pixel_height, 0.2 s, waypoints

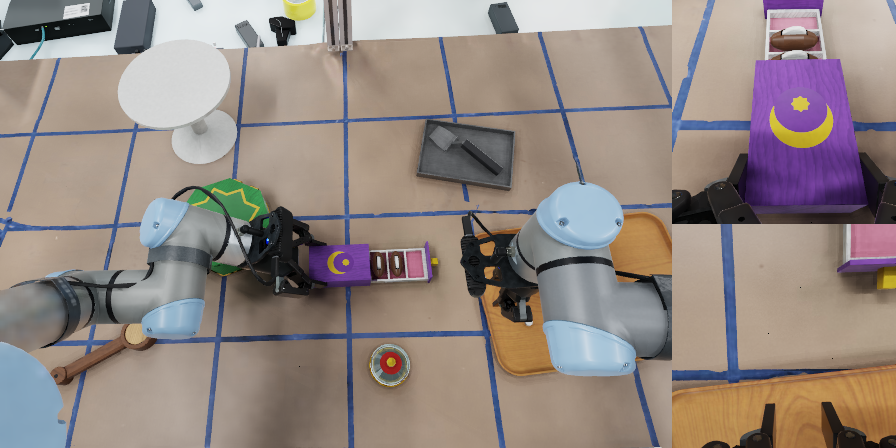R 237 732 193, 0 100 -1, -3 1 100, 33. L -68 767 258, 71 71 2, 2 0 -100, 71. Camera 796, -5 91 41, 100 5 0

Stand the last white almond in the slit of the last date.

R538312047500499500501 L322265029500500500480
